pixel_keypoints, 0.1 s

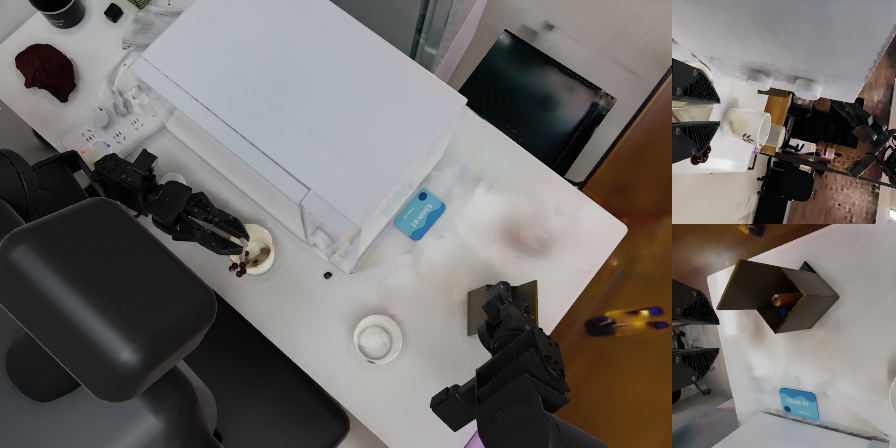R 251 105 898, 22 -30 93, -72 -70 -5, 23. L -164 31 1038, 89 46 -2, -42 80 -43, 19. Camera 1124, 0 -26 -97

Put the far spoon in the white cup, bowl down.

R672662500678619500660593500 L343479500401537503408518498
